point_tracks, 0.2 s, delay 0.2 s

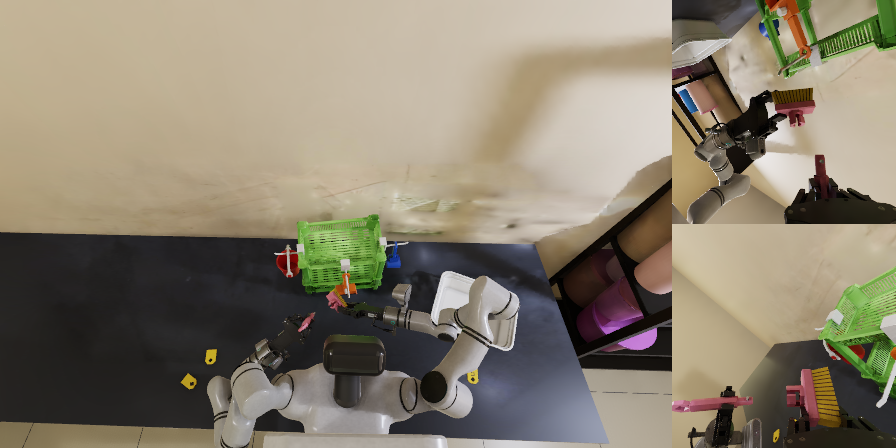R 28 271 1143, -92 -9 37, 38 -11 92, 38. L -82 284 1045, 76 -64 2, -64 -76 5, 15. Camera 1422, -1 -54 -84
0: (380.5, 314.1, 1.099)
1: (341.4, 310.2, 1.117)
2: (347.8, 304.5, 1.170)
10: (277.3, 345.9, 1.043)
11: (304.5, 315.0, 1.046)
12: (312.2, 324.3, 1.044)

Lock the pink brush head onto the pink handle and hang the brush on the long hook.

0: (362.0, 319.1, 1.099)
1: (324.0, 316.2, 1.116)
2: (325.6, 313.9, 1.136)
10: (277.4, 346.0, 1.043)
11: (306.2, 317.1, 1.046)
12: (310.5, 322.3, 1.045)
